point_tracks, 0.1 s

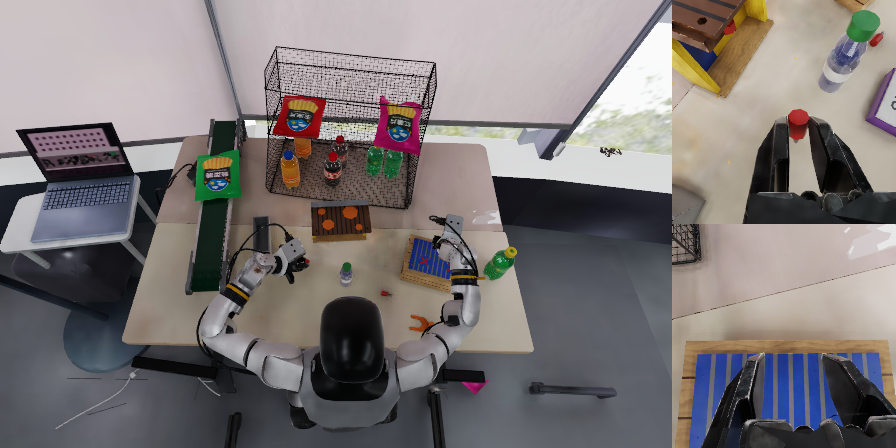R 332 57 1165, 15 -5 99, 96 24 -14, 42. L -90 113 1106, 66 3 75, 47 76 -44, 14. Camera 1126, 2 -51 -86
0: (449.3, 246.8, 1.047)
1: (433.7, 240.1, 1.170)
2: (453.9, 245.1, 1.161)
10: (273.3, 264.9, 1.016)
11: (307.9, 267.4, 1.099)
12: (302.8, 258.1, 1.114)

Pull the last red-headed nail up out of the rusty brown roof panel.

0: (449.4, 246.9, 1.047)
1: (433.7, 240.1, 1.170)
2: (454.1, 245.2, 1.161)
10: (271.3, 270.1, 1.033)
11: (301.5, 273.9, 1.125)
12: (298.7, 268.3, 1.134)
